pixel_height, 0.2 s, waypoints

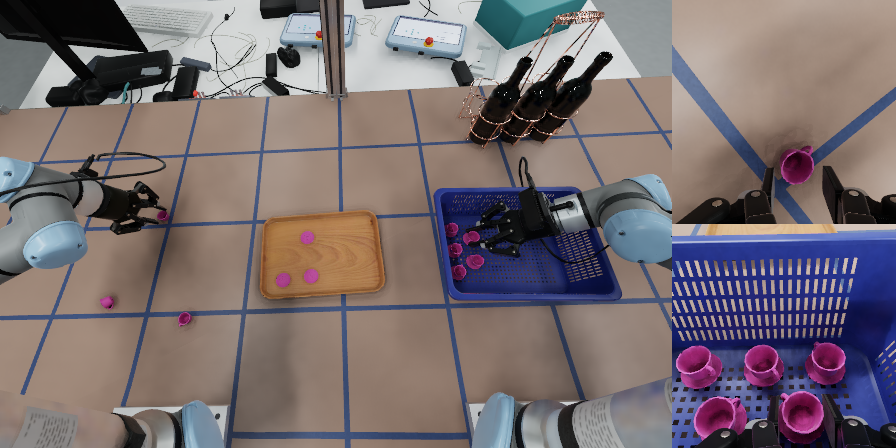R 314 673 257, -74 68 1, 1 0 100, 35. L -516 658 333, 16 96 25, 50 -29 81, 39. Camera 697, -4 91 41, 100 5 0

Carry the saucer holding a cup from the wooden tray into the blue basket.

R472238021500500500490 L162215021501504500499
